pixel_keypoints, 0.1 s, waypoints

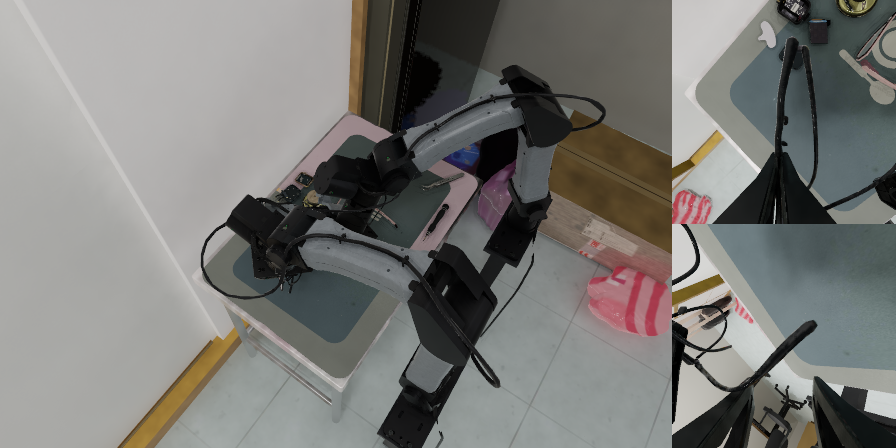R -9 74 963, -40 83 40, 80 10 60, 46. L -109 73 943, -18 19 96, 97 -10 20, 5. Camera 970, 0 -52 -86

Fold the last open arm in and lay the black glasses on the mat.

R508455518470534509500536514 L448544500448557500438558501
